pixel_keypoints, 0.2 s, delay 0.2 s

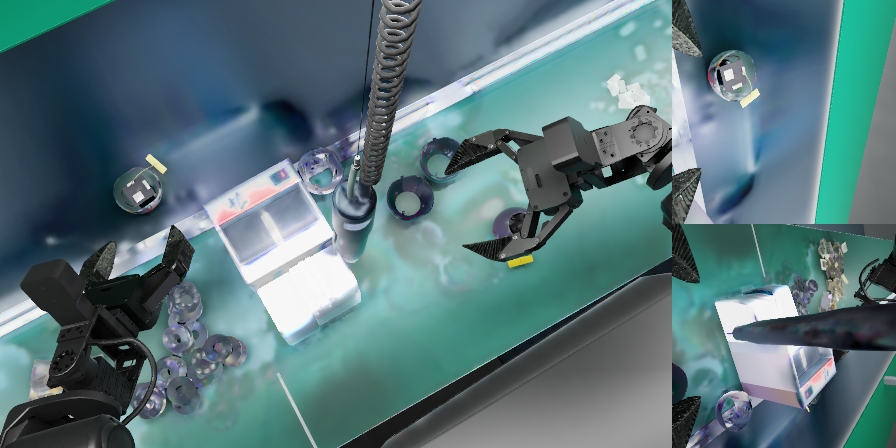R 137 -13 796, -80 29 52, -18 -95 25, 95. L -262 4 869, 3 -70 71, 94 -23 -26, 94. Camera 948, 0 -23 -97

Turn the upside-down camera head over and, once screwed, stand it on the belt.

R715444509634547520619427519 L286656466357533445299563484
